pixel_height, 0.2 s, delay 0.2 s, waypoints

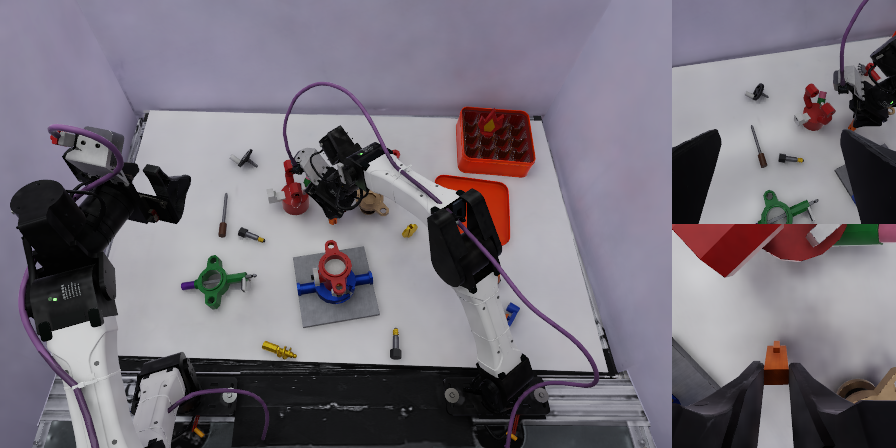R -8 901 573, -44 87 21, 45 1 89, 17. L -273 565 425, 29 13 95, 96 -8 -28, 87. Camera 965, 0 86 51, 100 0 0

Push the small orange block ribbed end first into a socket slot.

R332206079501500500483 L157174401500499500500
